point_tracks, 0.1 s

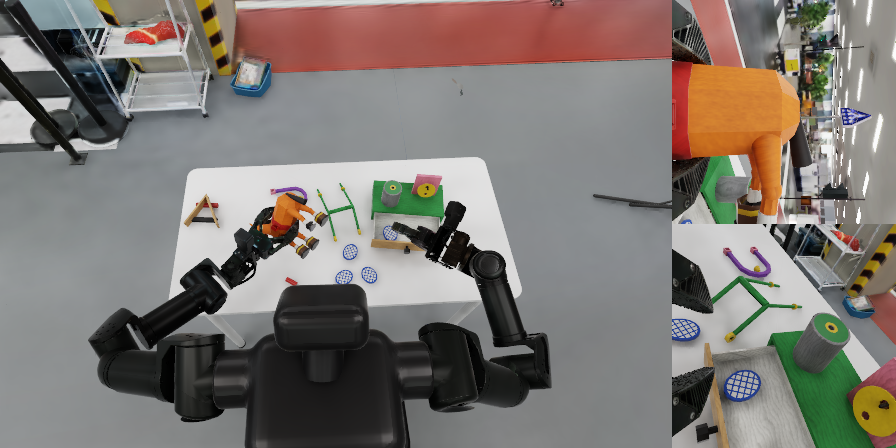R 202 21 1247, -43 -19 88, 77 43 47, 52. L -145 -35 1227, 58 -68 45, 81 53 -25, 72. Camera 1280, 0 -47 -88
0: (423.0, 239.0, 1.141)
1: (391.4, 226.0, 1.230)
2: (407.1, 235.4, 1.263)
10: (264.2, 239.7, 1.173)
11: (301.2, 220.7, 1.215)
12: (278.3, 205.3, 1.238)

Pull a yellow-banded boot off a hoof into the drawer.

0: (420.0, 240.8, 1.130)
1: (387.4, 225.4, 1.213)
2: (401.9, 235.7, 1.251)
10: (271.6, 239.9, 1.180)
11: (302.8, 214.8, 1.208)
12: (290.1, 206.2, 1.222)
